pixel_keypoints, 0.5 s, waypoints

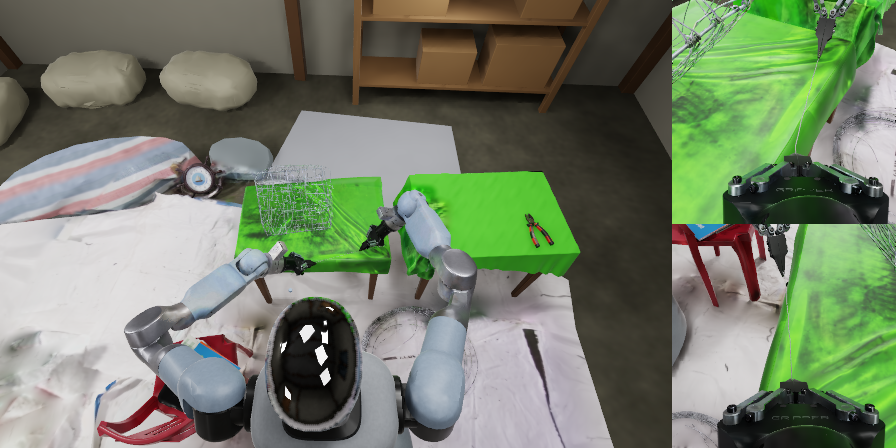R 98 101 1408, -55 57 61, -23 -81 54, 1. L -83 155 1393, 64 9 76, 50 71 -50, 1. Camera 1261, -3 -56 -83

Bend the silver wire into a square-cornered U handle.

R546514499527540504527536500 L455561498478561503477558499
